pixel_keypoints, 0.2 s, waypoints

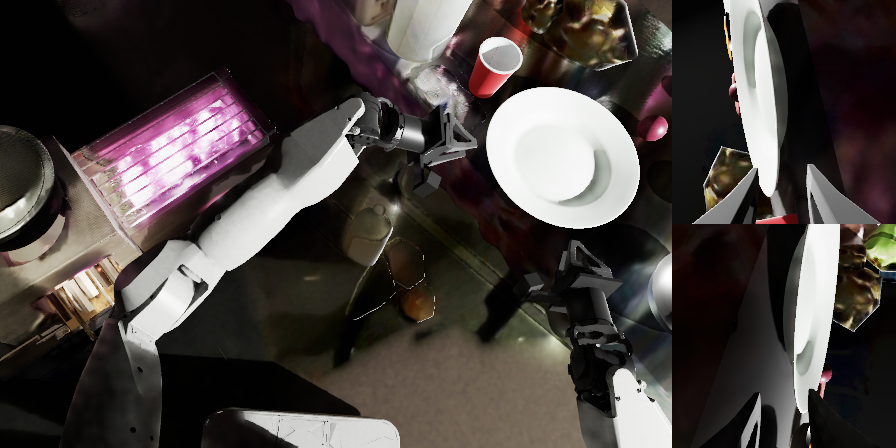R 395 47 818, 10 -75 65, 13 -64 -76, 29. L 229 -137 866, 91 14 39, -42 30 86, 29. Base. Camera 1212, 8 -34 -94

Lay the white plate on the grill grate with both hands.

R746621513722544514737515510 L574360508623391506639375511
